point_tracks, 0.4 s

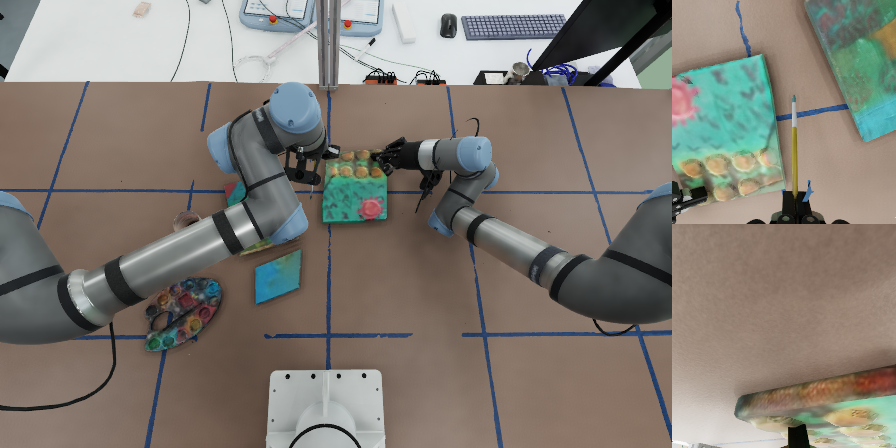R 117 -198 922, -66 -14 74, -50 81 -30, 0. L -51 -174 799, 4 3 100, -98 -19 4, 5. Camera 829, 2 -34 -94
0: (409.5, 156.0, 0.833)
1: (377.2, 154.5, 0.925)
2: (374.0, 159.5, 0.919)
10: (310.3, 142.2, 0.679)
11: (311.3, 155.2, 0.799)
12: (320.7, 156.9, 0.798)

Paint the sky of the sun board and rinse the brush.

0: (408.7, 157.3, 0.835)
1: (376.7, 156.1, 0.927)
2: (373.5, 161.1, 0.921)
10: (261.7, 179.7, 0.613)
11: (276.2, 186.8, 0.734)
12: (283.7, 190.2, 0.731)
